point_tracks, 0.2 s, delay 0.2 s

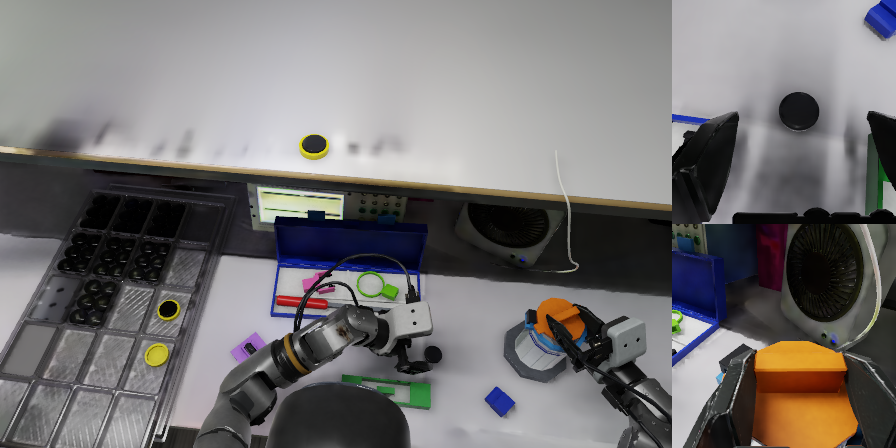R 357 143 730, -35 -61 71, 93 -31 19, 46. L 147 206 798, 77 32 55, 8 81 -58, 72. Camera 820, 1 -58 -82
0: (626.4, 381.3, 0.645)
1: (547.6, 323.3, 0.724)
2: (583.0, 308.4, 0.737)
10: (371.2, 332.0, 0.731)
11: (428.0, 372.3, 0.771)
12: (417.7, 320.5, 0.824)

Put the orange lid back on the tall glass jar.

0: (624.3, 381.0, 0.651)
1: (557.3, 319.6, 0.735)
2: (567.7, 315.2, 0.739)
10: (371.2, 332.1, 0.731)
11: (428.0, 372.4, 0.771)
12: (417.6, 320.5, 0.825)
